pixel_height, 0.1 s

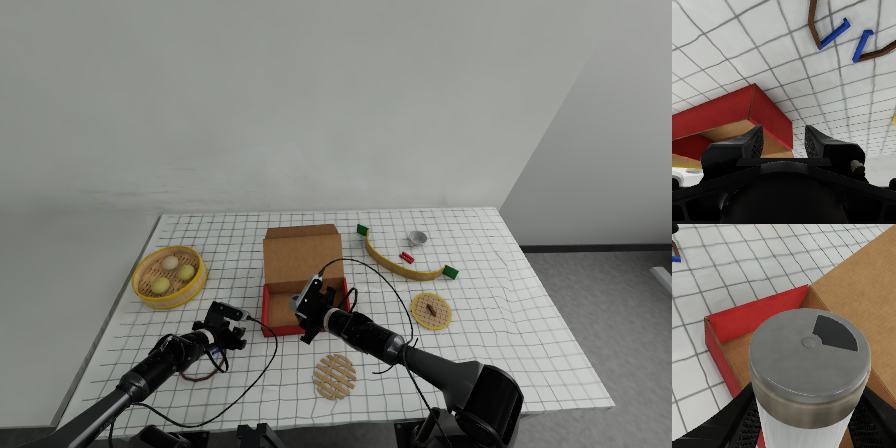R -72 729 376, -59 60 55, 45 -32 83, 44. L -264 790 343, 21 80 57, -94 0 35, 43. Camera 910, 1 73 68, 100 -2 0

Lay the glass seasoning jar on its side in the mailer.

R313294171498505461481 L234329120500500500501
